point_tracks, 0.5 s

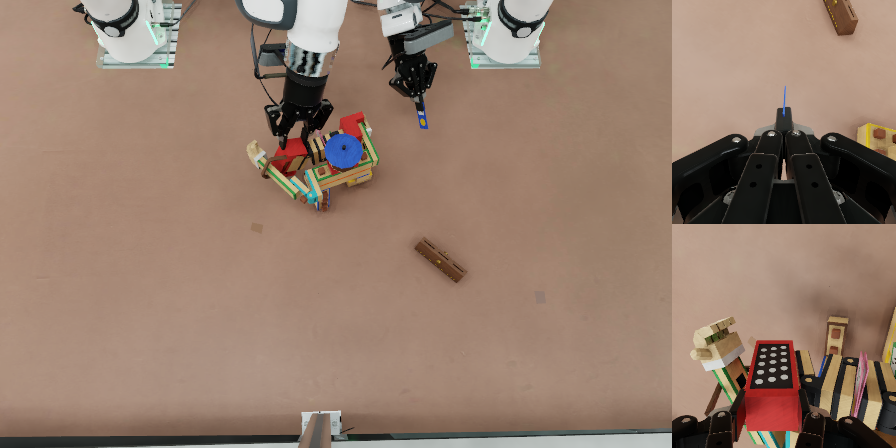R -89 -170 930, -22 63 74, 87 -21 44, 45. L 197 -278 1048, 29 84 46, -81 47 -34, 1. Camera 1050, 2 -32 -95
0: (303.0, 93.3, 0.841)
1: (278.8, 144.3, 0.916)
2: (307.2, 140.2, 0.945)
10: (408.9, 53.4, 0.993)
11: (416.5, 107.2, 1.044)
12: (423.3, 103.8, 1.051)

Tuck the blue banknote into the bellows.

0: (302.9, 93.2, 0.841)
1: (287.9, 142.9, 0.925)
2: (298.3, 141.4, 0.936)
10: (367.0, 45.3, 1.027)
11: (380.4, 97.5, 1.050)
12: (387.3, 94.9, 1.057)
